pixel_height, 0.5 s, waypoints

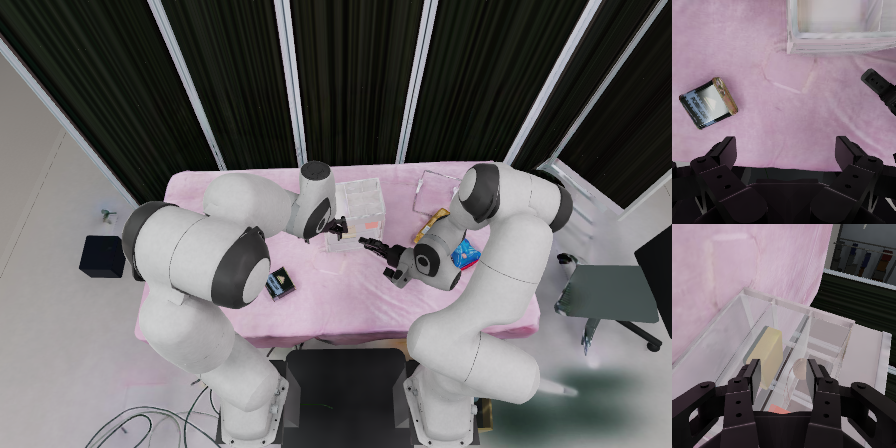R 71 1212 638, -76 33 56, -42 -91 -4, 40. L -66 1059 576, 0 100 -1, 99 0 11, 85. Camera 1350, -2 86 51, 100 3 0

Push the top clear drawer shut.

R376244172500500500545 L323239291500500500499
